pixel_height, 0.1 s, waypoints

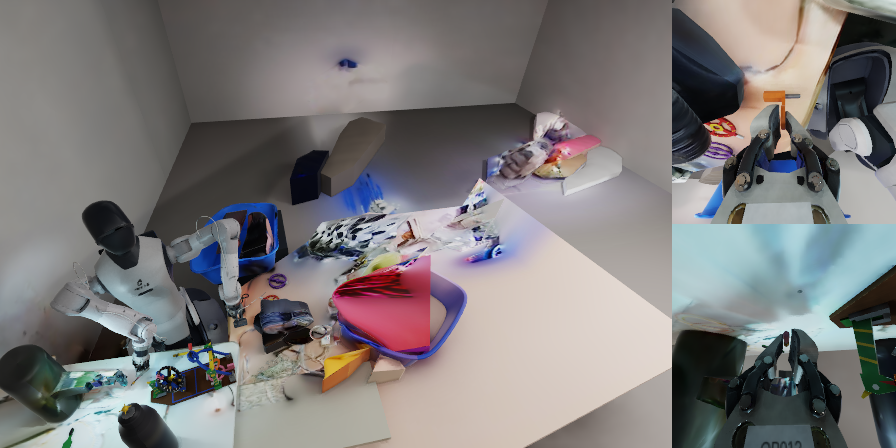R -926 1545 806, -18 90 -40, 91 0 -42, 8. L -539 1574 1131, 0 100 -1, -94 0 -35, 5. Camera 1658, 0 62 78, 100 0 0

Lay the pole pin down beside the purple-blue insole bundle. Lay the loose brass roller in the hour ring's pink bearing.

R140374113500501500492 L236316080500465501495
